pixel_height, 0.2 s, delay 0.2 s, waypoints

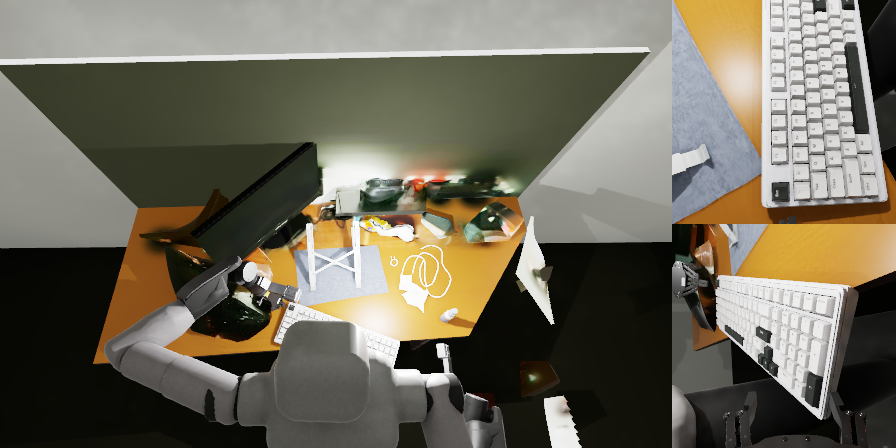R 195 1196 76, -75 55 37, 57 82 -6, 70. L -177 1200 302, 36 92 -14, -34 -1 -94, 0. Camera 1258, 1 89 46, 100 -1 0

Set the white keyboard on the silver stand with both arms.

R392374056500500500500 L284306036506501516500
